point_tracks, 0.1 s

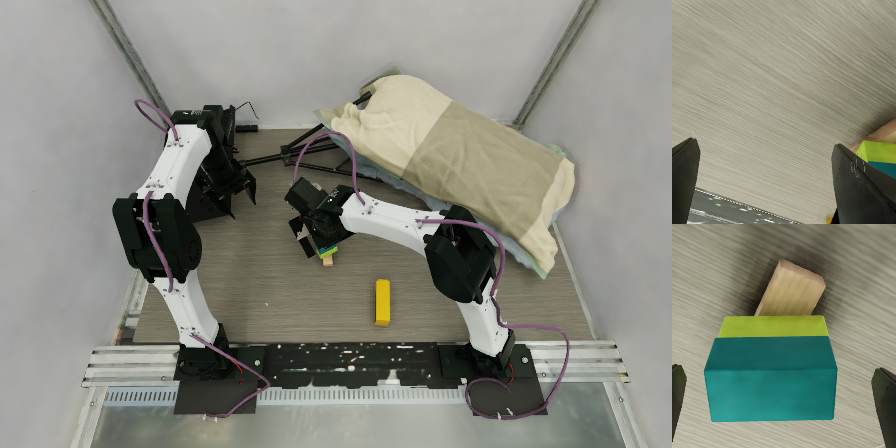R -25 51 882, -15 18 97, 87 -45 22, 87. L -237 -43 848, 3 50 87, 77 -57 30, 62. Camera 854, -3 -49 -87
0: (333.1, 237.4, 0.766)
1: (308.3, 253.5, 0.871)
2: (344.3, 234.4, 0.894)
10: (226.0, 176.8, 0.745)
11: (254.9, 197.6, 0.861)
12: (226.9, 215.8, 0.836)

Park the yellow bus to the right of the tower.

0: (335.0, 228.9, 0.701)
1: (309.6, 244.0, 0.810)
2: (347.7, 228.2, 0.828)
10: (226.0, 176.8, 0.744)
11: (254.9, 197.5, 0.861)
12: (226.9, 215.8, 0.836)
